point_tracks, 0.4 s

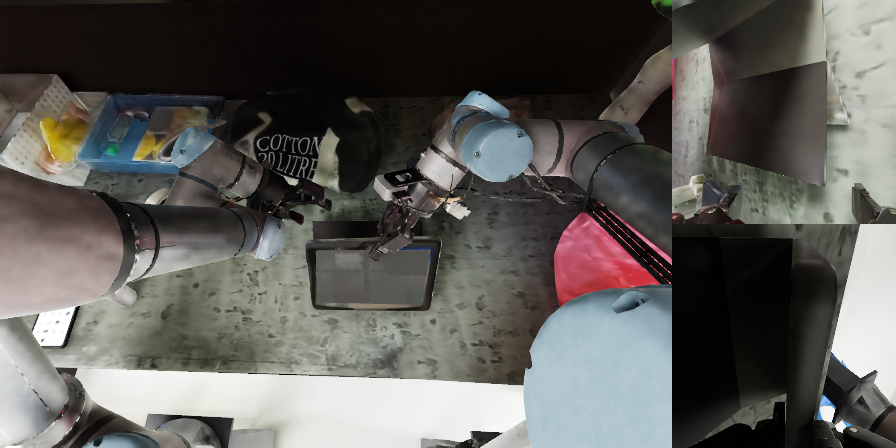R 75 52 691, -53 75 39, 0 46 -89, 16. L -45 -23 824, 70 36 62, -72 31 62, 87. Camera 774, -2 -48 -88
0: (414.0, 202.2, 0.645)
1: (374.5, 246.2, 0.707)
2: (376.3, 256.1, 0.675)
10: (273.9, 192.0, 0.749)
11: (300.9, 221.3, 0.857)
12: (333.2, 205.7, 0.790)

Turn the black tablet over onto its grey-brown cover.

0: (403.9, 201.0, 0.674)
1: (370.0, 248.7, 0.726)
2: (370.6, 253.2, 0.707)
10: (290.0, 197.2, 0.763)
11: (314.5, 225.5, 0.871)
12: (347.4, 210.5, 0.804)
